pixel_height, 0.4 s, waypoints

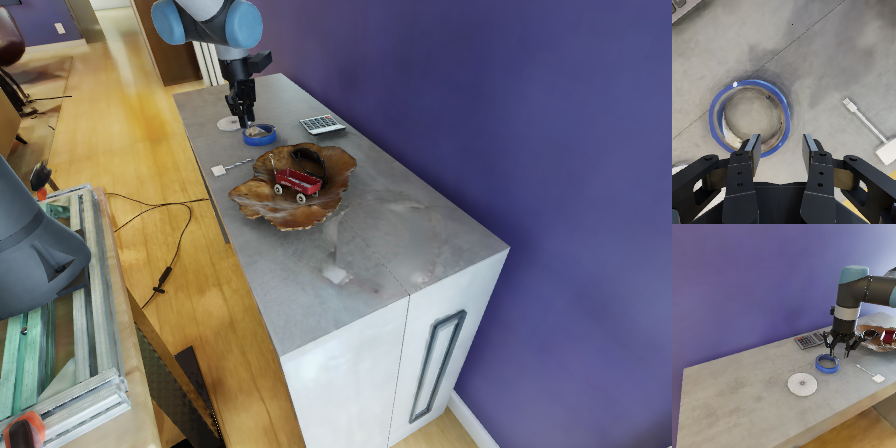R -253 370 869, -1 100 0, -18 0 -98, 38. Camera 446, -3 65 76, 100 4 0

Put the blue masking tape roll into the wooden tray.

R253134033500500499500
